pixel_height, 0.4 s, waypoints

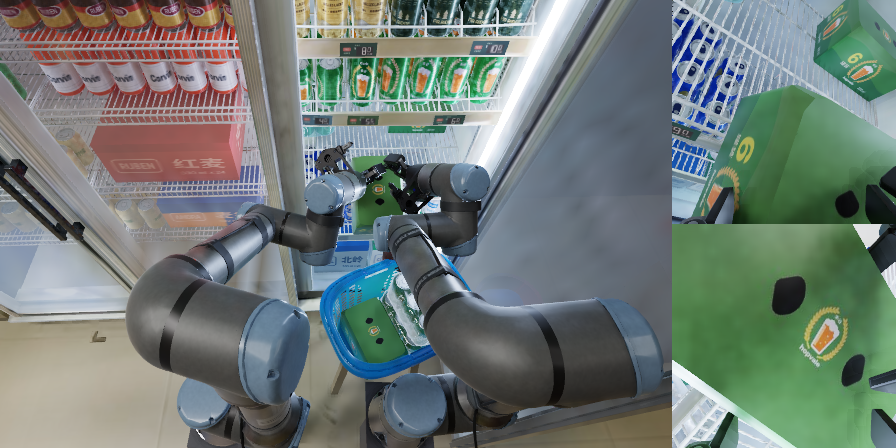R 177 839 691, -36 71 61, -66 -65 37, 88. L 97 840 678, 35 66 66, 78 -60 18, 88. Camera 984, 2 84 54, 100 -2 0

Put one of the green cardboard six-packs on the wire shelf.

R391168150509498502500 L366171148509499498499
